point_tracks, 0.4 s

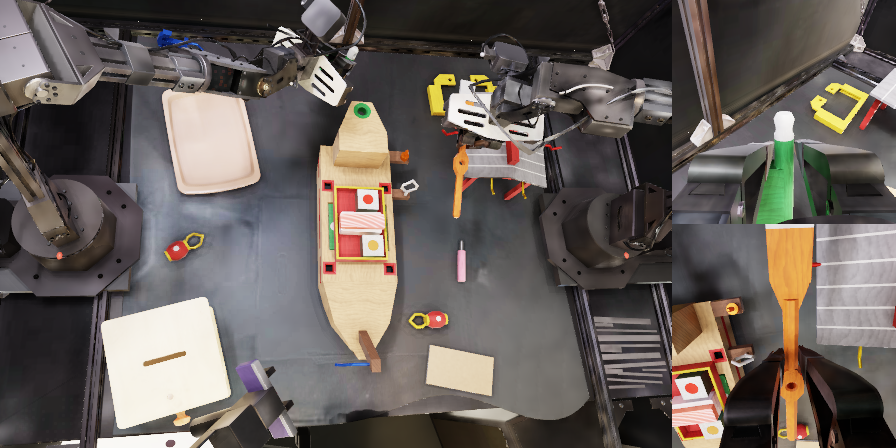R 213 -135 821, -20 14 97, 97 16 18, 10. L 16 -277 847, 62 -37 69, 68 69 -25, 14. Camera 861, 18 -31 -93
0: (503.3, 116.9, 0.704)
1: (456.6, 140.5, 0.818)
2: (473.6, 143.9, 0.823)
10: (298.1, 72.9, 0.765)
11: (352.5, 67.6, 0.843)
12: (338.6, 55.4, 0.852)

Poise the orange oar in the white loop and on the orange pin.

0: (481.1, 89.7, 0.724)
1: (441.8, 114.4, 0.839)
2: (452.8, 116.8, 0.843)
10: (285.9, 89.0, 0.774)
11: (337.0, 68.1, 0.846)
12: (328.3, 61.2, 0.850)
